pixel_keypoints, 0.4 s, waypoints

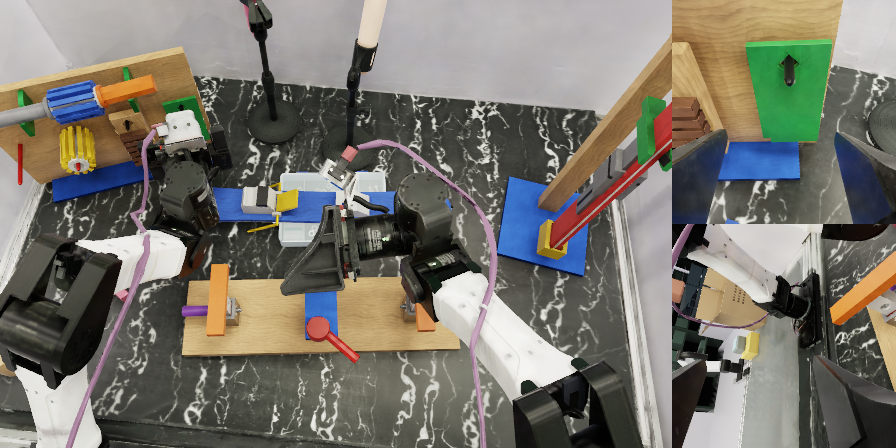R -58 68 672, -99 13 -3, -4 -6 100, 80. L -266 -150 907, -28 -85 44, 96 -23 17, 81. Camera 893, 1 -41 -91

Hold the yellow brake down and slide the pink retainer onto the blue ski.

R546561498454588496458569503 L350499419363402438302436437
